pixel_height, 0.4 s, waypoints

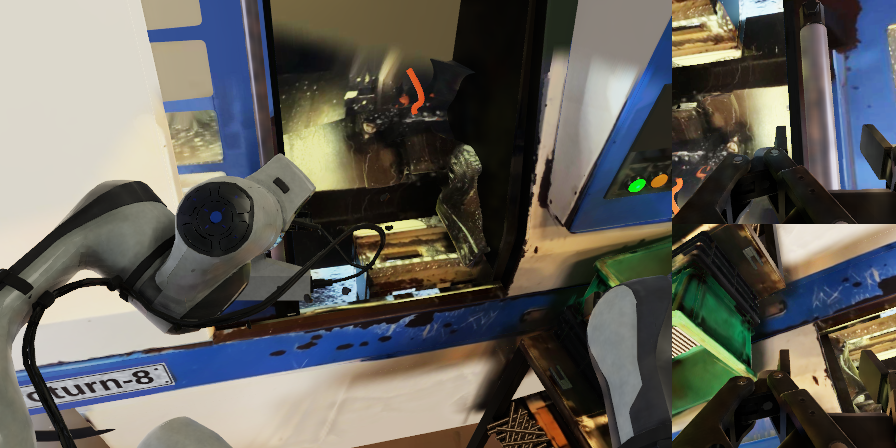R 388 579 382, 2 88 48, -98 -9 20, 53. L -102 551 549, 3 72 70, -100 2 2, 56. Camera 966, 0 71 70, 100 0 0

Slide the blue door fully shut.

R636340381498502492498 L274220399499500502499
